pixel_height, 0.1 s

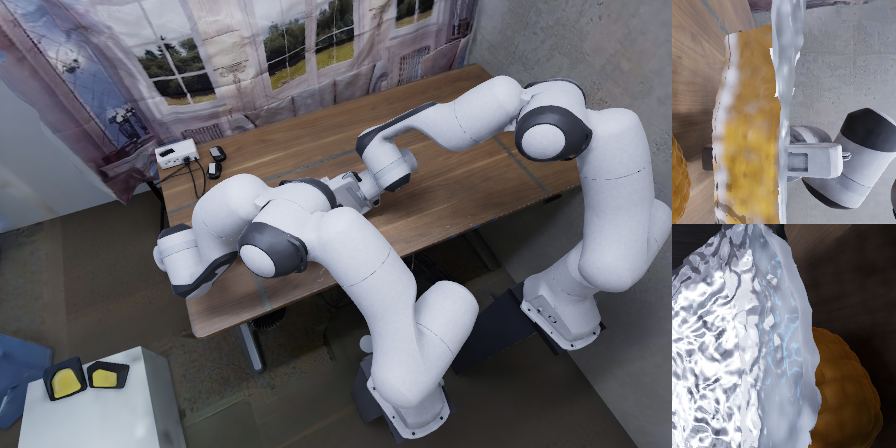R -13 906 611, -84 42 -35, 40 91 12, 2. L -210 858 529, 91 1 41, 1 -100 0, 2. Camera 1017, 0 85 52, 100 0 0

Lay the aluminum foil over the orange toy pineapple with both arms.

R331208109500500501498 L262223155500501500498
